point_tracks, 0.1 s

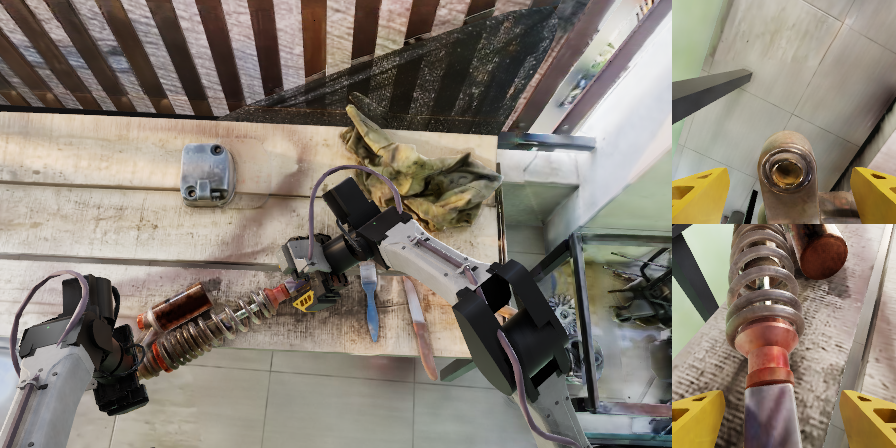R -74 103 900, -78 50 37, -38 -85 35, 66. L -340 244 844, -10 44 89, -39 -84 37, 68. Camera 904, -2 -38 -92
0: (347.6, 249.7, 0.855)
1: (301.9, 305.9, 0.885)
2: (284.4, 261.3, 0.915)
10: (104.9, 359.2, 0.737)
11: (120.5, 349.1, 0.861)
12: (133.6, 400.9, 0.828)

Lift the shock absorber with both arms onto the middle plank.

0: (347.7, 255.0, 0.868)
1: (303.2, 310.3, 0.898)
2: (286.6, 266.7, 0.931)
10: (106.8, 359.9, 0.744)
11: (122.4, 350.0, 0.867)
12: (134.1, 401.0, 0.835)
